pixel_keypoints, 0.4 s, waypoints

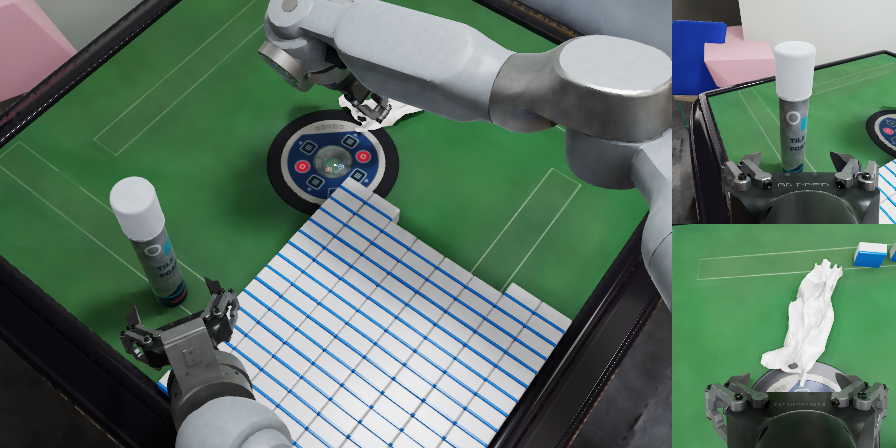R 28 -182 1178, 21 14 97, 77 58 -26, 101. L -191 80 926, -35 -39 85, 91 -36 21, 84. Camera 987, 0 -51 -86

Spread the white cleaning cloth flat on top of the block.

R505289540495291536554365533 L343633530364537526285582527
